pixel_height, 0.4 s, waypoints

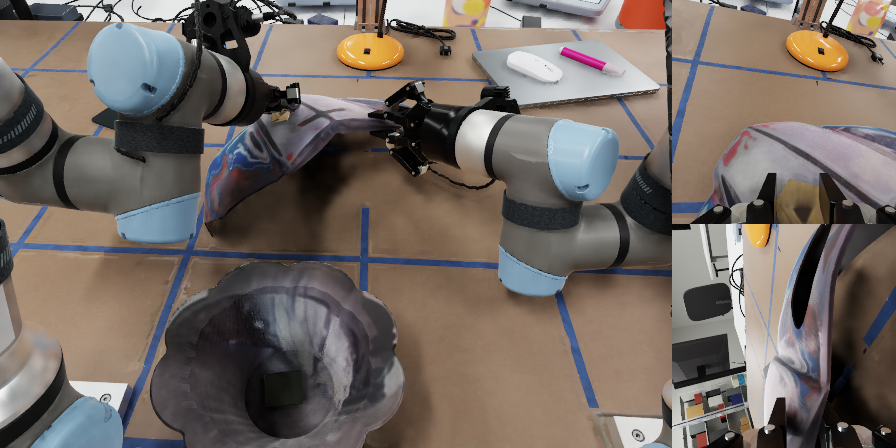R 60 394 571, -62 34 71, 13 93 -34, 22. L -88 378 595, 29 59 75, 95 -25 -18, 30. Camera 481, -1 73 68, 100 1 0

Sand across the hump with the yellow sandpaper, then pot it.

R378123087499500500479 L271112098500500498470
